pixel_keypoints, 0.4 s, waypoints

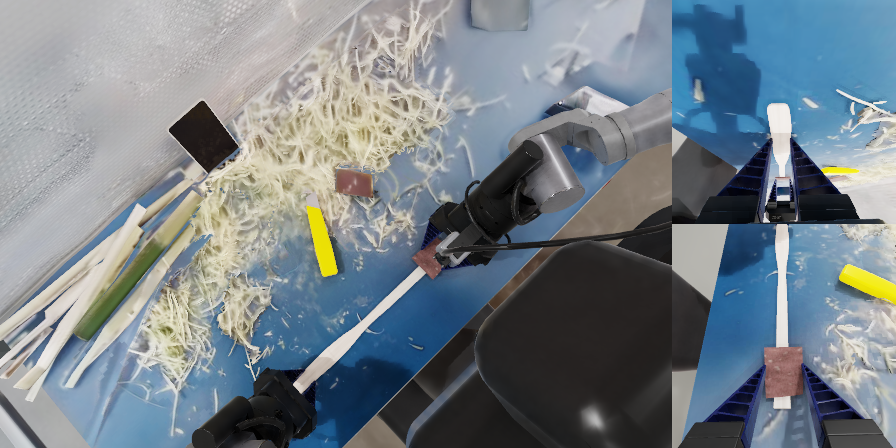R 184 61 967, -45 56 70, -69 -71 12, 51. L -54 280 933, 29 -10 95, -69 -71 13, 26. Camera 979, -1 -17 -98

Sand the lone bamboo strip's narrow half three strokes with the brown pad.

R648480504612544509601525504 L445775500467726498474738502
